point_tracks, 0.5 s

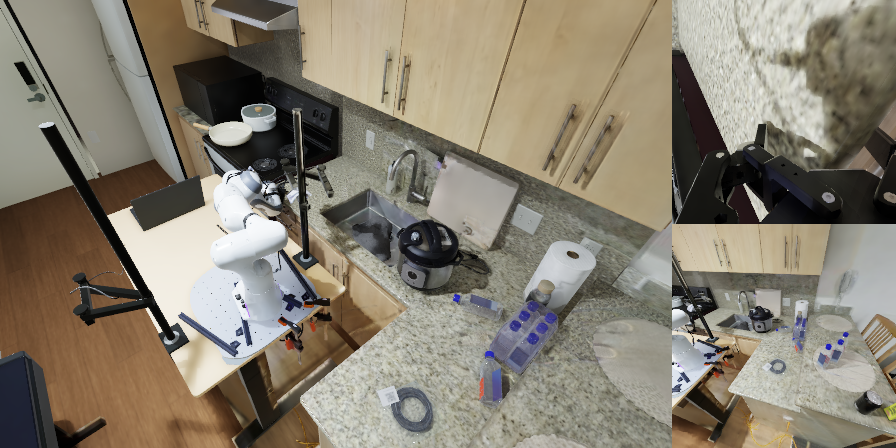R -300 -150 2032, 47 -6 88, -20 96 17, 88. Camera 1353, 0 -75 -66
0: (273.0, 198.7, 1.926)
1: (287.4, 190.0, 2.023)
2: (284.2, 207.7, 2.041)

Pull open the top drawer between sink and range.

0: (266.3, 203.7, 1.908)
1: (280.7, 196.7, 2.013)
2: (276.2, 214.3, 2.021)
